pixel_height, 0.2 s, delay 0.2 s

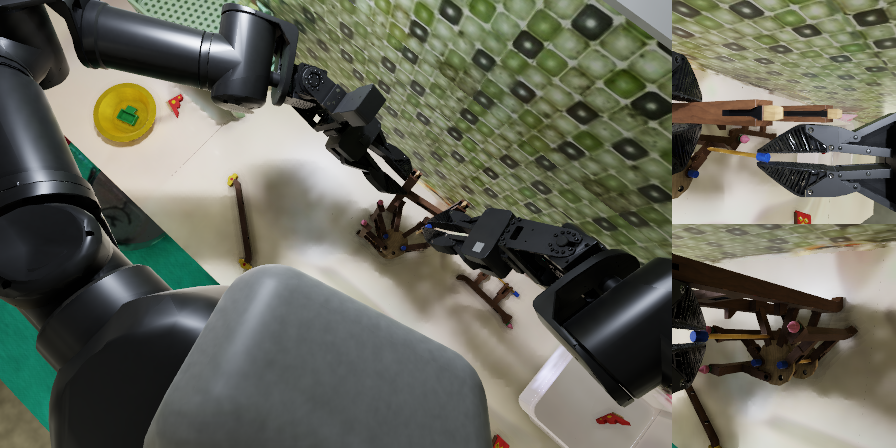R 165 613 90, -42 86 28, -56 0 -83, 9. L 126 631 169, 71 50 -49, -56 0 -83, 16. Camera 851, 0 99 15, 100 0 0

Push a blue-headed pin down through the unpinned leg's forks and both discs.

R420233236500507500491 L404187218499500501484
